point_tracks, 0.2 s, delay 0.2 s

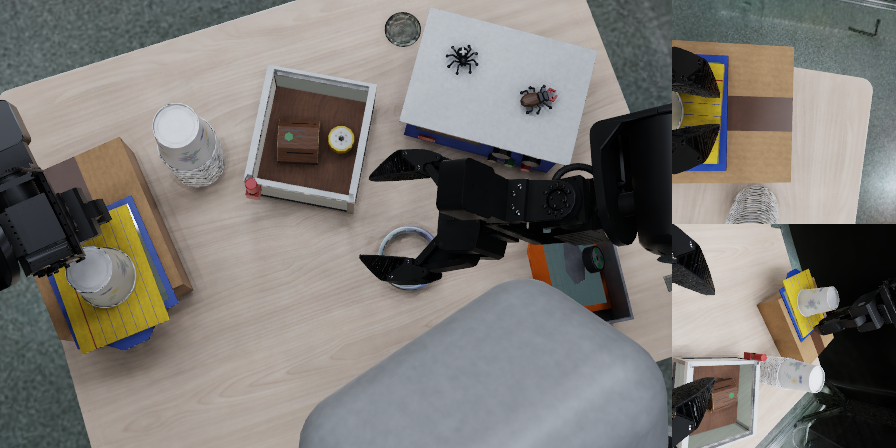R 32 -7 1035, -76 1 65, 12 -98 16, 81. L -305 0 1138, -9 -2 100, 90 -42 7, 26. Camera 1233, 0 -16 -99
0: (459.1, 216.0, 0.957)
1: (359.9, 264.1, 1.027)
2: (370.9, 172.3, 1.043)
10: (58.5, 226.4, 1.018)
11: (96.5, 216.0, 1.139)
12: (61.0, 232.3, 1.136)

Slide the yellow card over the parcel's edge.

0: (459.1, 216.0, 0.957)
1: (359.9, 264.4, 1.027)
2: (370.9, 172.2, 1.043)
10: (57.3, 216.6, 1.027)
11: (95.2, 207.1, 1.148)
12: (60.3, 223.0, 1.145)
